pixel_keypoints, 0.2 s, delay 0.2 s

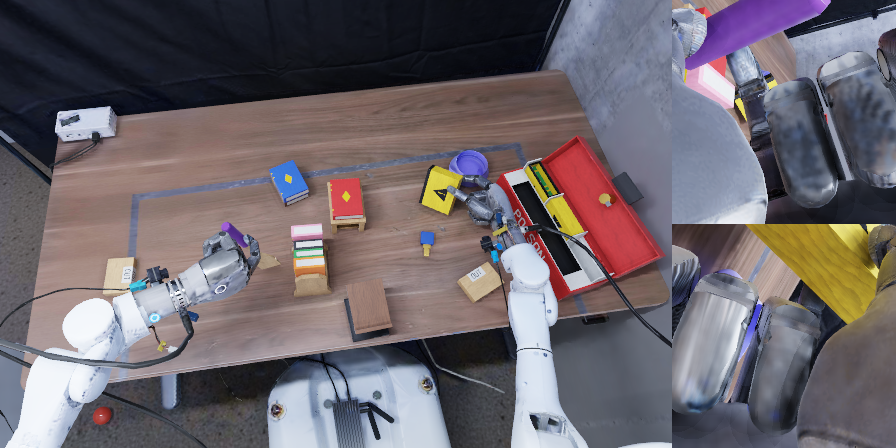R 286 -92 1108, -85 -32 42, -52 45 -72, 28, tips -52 -146 239, -49 -184 239, -25 -147 137, -3 -149 134, 15 -155 126. L -186 32 873, 0 -72 70, 93 -26 -26, 14, tips -67 156 224, -70 181 226, -35 153 129, -16 156 127, 5 164 120. Camera 1038, 0 -44 -90

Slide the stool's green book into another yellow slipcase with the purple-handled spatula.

R668460492619451496616456515t500500500i500500500 L401610509416530508408534504i500499500
